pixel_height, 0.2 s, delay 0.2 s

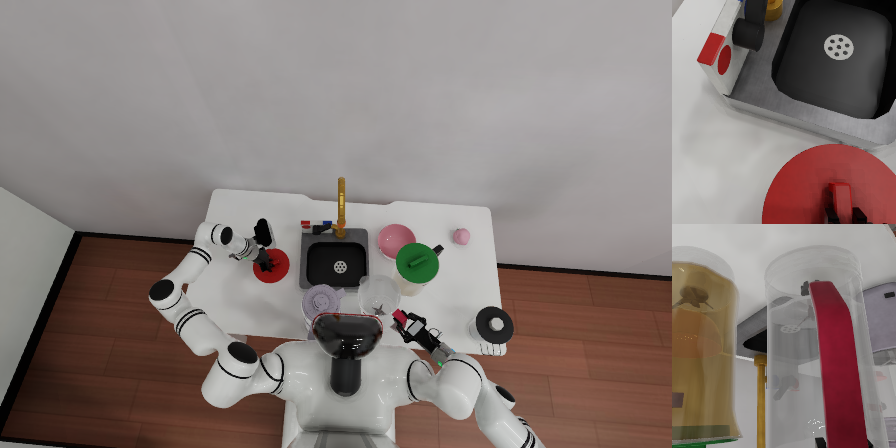R 193 1096 190, -63 35 70, -74 0 -67, 26. L -240 1210 403, 28 96 6, 30 -3 -95, 14. Camera 1345, 0 91 42, 100 0 0

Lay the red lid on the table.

R401318249500500500474 L263268086501486502486
